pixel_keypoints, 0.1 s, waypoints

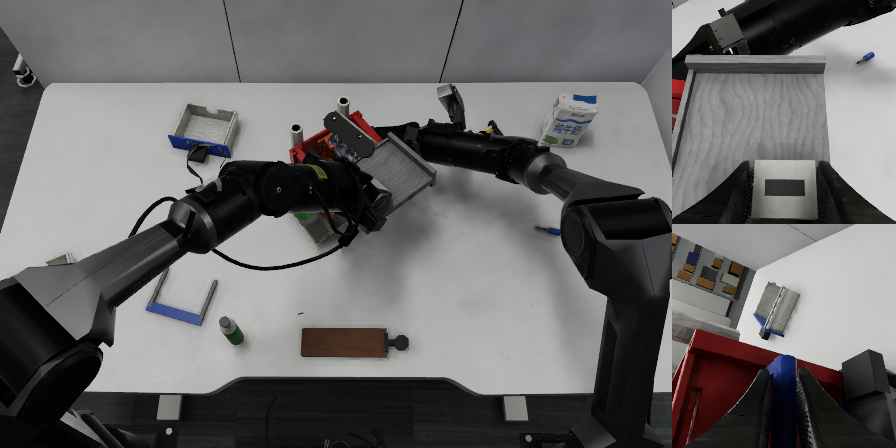R 77 -148 875, -89 -24 39, 38 6 92, 13. L 53 -47 731, 62 -3 78, 61 64 -46, 32. Camera 840, 0 -43 -90

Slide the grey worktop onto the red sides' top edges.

R615388500543367507547370494 L487466492546475506537461485
